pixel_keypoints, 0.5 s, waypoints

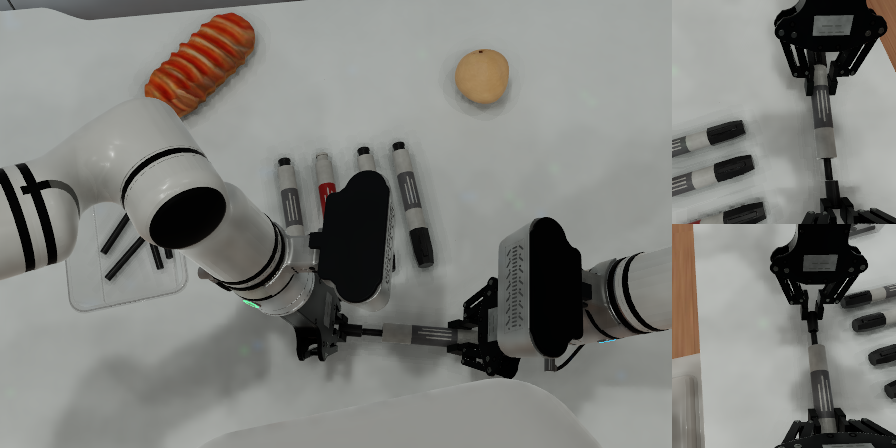R 120 109 733, -50 27 82, 9 -93 37, 18. L 0 100 737, 30 38 87, -9 92 -37, 13. Camera 774, 0 -37 -93

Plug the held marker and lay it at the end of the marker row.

R715636499624684504625653495 L492601498530673502532642496
